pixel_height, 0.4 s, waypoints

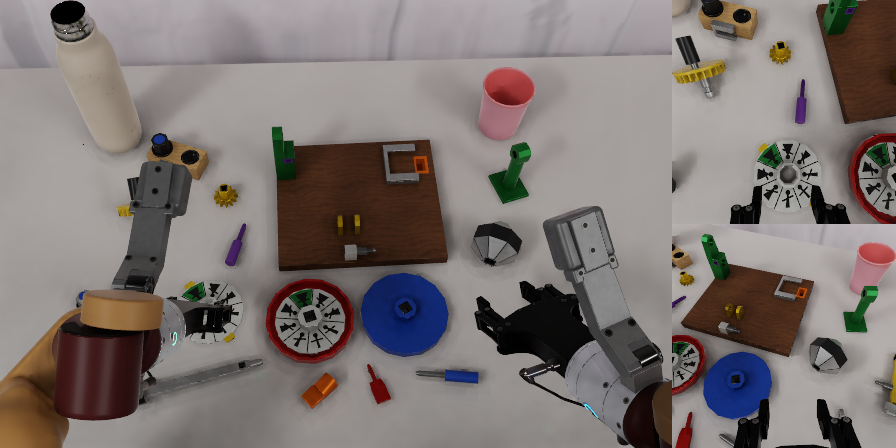R 173 670 308, -30 63 71, 93 2 38, 42. L -154 721 322, 5 86 51, 99 0 -11, 44. Camera 774, 0 86 51, 100 0 0

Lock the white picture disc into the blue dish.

R457317064511493506499 L199311046499500500499
